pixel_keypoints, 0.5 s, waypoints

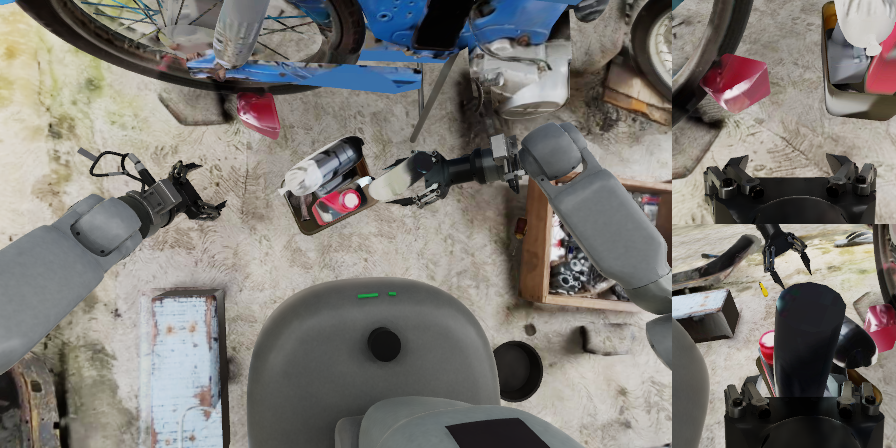R 108 -80 791, -87 15 47, -6 -98 20, 70. L -262 -85 822, 24 -32 91, 56 82 14, 86. Camera 1021, 13 -5 -99

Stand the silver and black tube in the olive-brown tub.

R663408460602461464597392465 L344463501394473501363409501
